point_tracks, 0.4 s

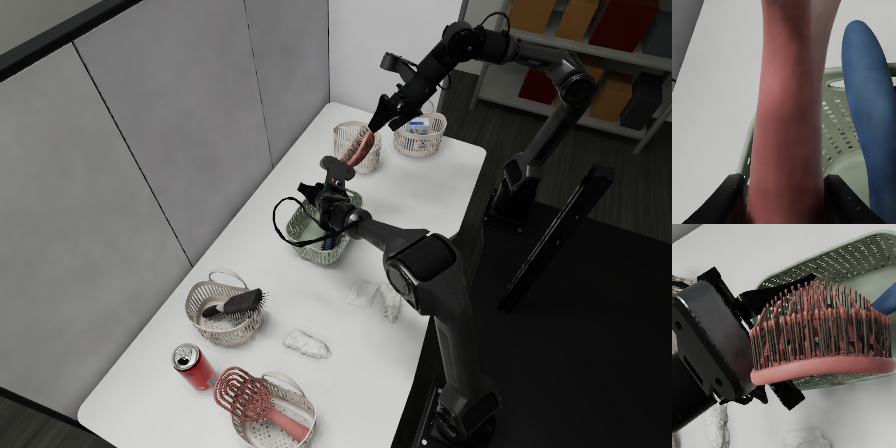R 106 -216 869, -61 58 53, 50 -23 83, 99. L -29 -74 998, -12 -25 96, 88 43 22, 27. Camera 897, 0 -61 -79
0: (425.5, 81.7, 0.805)
1: (373.2, 125.0, 0.819)
2: (395.4, 123.8, 0.919)
10: (329.4, 204.0, 0.883)
11: (332.6, 198.4, 1.003)
12: (316.1, 190.1, 0.993)

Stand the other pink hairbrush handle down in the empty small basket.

0: (416.4, 92.9, 0.826)
1: (366.3, 135.7, 0.838)
2: (386.8, 131.9, 0.939)
10: (329.4, 204.0, 0.883)
11: (327.9, 196.1, 1.000)
12: (320.8, 192.5, 0.996)
